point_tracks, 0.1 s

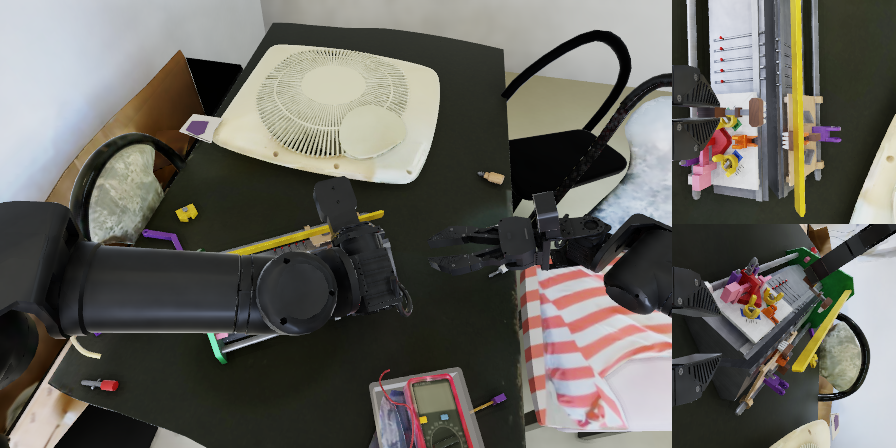R 193 55 738, -90 14 41, 13 -81 57, 36. L 13 84 656, -11 22 97, 96 -24 17, 10. Camera 750, 0 -58 -82
0: (501.4, 244.9, 0.688)
1: (435.2, 264.9, 0.722)
2: (434.8, 240.2, 0.754)
10: (354.9, 264.6, 0.539)
11: (351.9, 270.4, 0.658)
12: (335.5, 274.9, 0.653)

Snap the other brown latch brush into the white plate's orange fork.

0: (501.5, 244.8, 0.688)
1: (435.2, 264.9, 0.722)
2: (434.8, 240.0, 0.754)
10: (366.1, 266.7, 0.557)
11: (358.0, 272.2, 0.675)
12: (347.4, 275.3, 0.671)
